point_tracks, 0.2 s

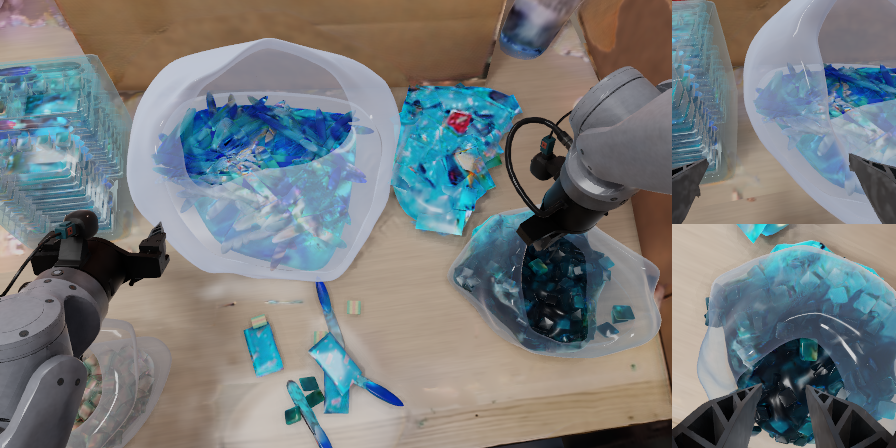R 283 23 771, 0 46 89, 86 -45 23, 25. L -263 9 719, 1 -45 89, 100 1 0, 83. Camera 843, 0 -47 -88
0: (580.3, 196.1, 0.664)
1: (533.7, 249.0, 0.765)
2: (559.9, 233.5, 0.776)
10: (88.6, 283.1, 0.612)
11: (167.1, 231.9, 0.719)
12: (85.3, 231.0, 0.720)

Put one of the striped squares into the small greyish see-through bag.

0: (580.2, 196.4, 0.664)
1: (533.9, 249.1, 0.766)
2: (559.7, 233.8, 0.776)
10: (111.6, 277.2, 0.624)
11: (191.8, 230.4, 0.728)
12: (113.1, 225.7, 0.735)
